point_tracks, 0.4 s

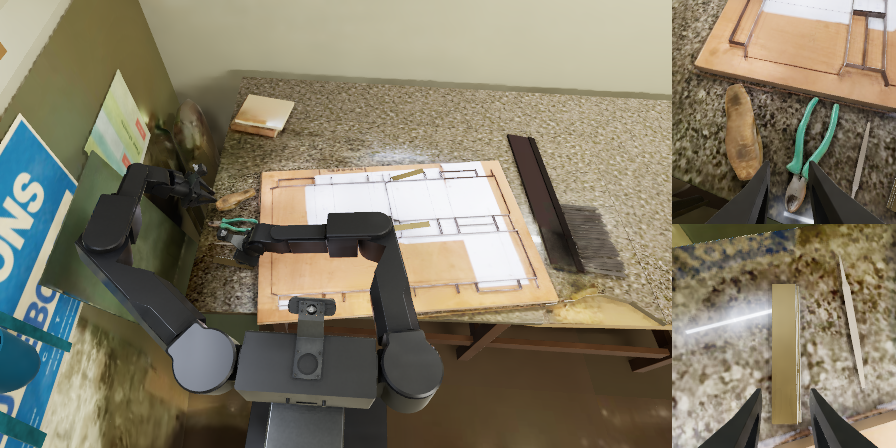R -295 104 1169, -52 39 76, 19 -82 55, 33. L -395 -87 1196, 66 21 73, 32 79 -52, 27. Camera 1088, 2 -56 -83
0: (255.1, 243.8, 1.078)
1: (238.6, 264.7, 1.155)
2: (244.1, 250.1, 1.184)
10: (175.6, 186.1, 1.109)
11: (213.0, 202.3, 1.184)
12: (210.9, 191.3, 1.208)

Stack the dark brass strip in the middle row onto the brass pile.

0: (273.8, 232.0, 1.057)
1: (256.7, 250.2, 1.141)
2: (259.1, 243.1, 1.155)
10: (175.6, 186.1, 1.109)
11: (213.1, 202.5, 1.184)
12: (210.9, 191.1, 1.209)
